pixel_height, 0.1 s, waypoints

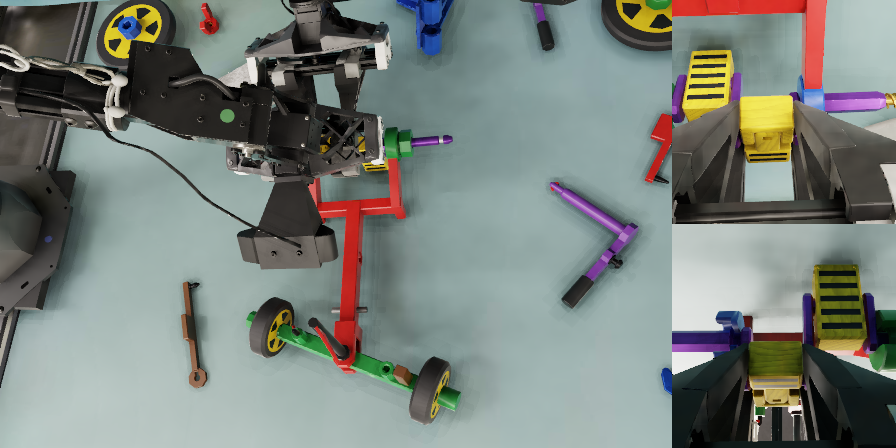R -183 635 385, -5 81 -58, 100 1 -6, 27. L -185 623 340, 1 94 33, -100 -1 5, 27. Camera 707, -25 89 37, 96 27 0

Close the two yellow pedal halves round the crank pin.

R330134077499498499488 L326147083501498500488
